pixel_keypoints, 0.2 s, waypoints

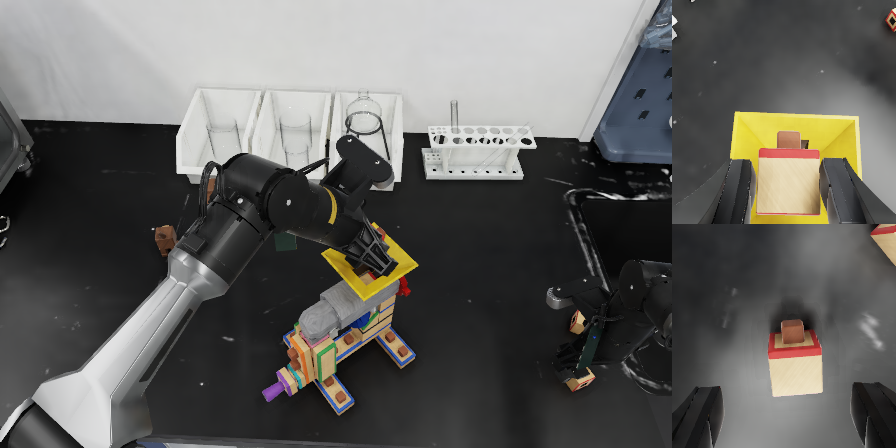R 380 214 738, 2 65 76, 93 -28 22, 60. L 39 14 620, 48 20 85, 62 60 -50, 31. Camera 766, 0 -65 -76

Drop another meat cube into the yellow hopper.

R781650499725724498771695499 L489495528538537535528523511
